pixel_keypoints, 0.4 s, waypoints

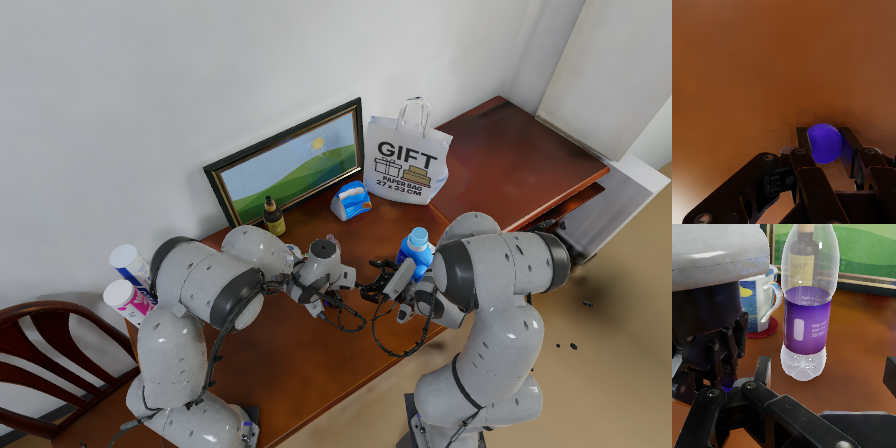R 82 155 1239, -77 -30 56, 59 -67 45, 89. L -24 259 1293, 3 57 82, -60 -65 47, 29. Camera 1222, -3 -57 -82

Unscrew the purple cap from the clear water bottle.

R557593502517588503533555500 L491591500492612495494618505
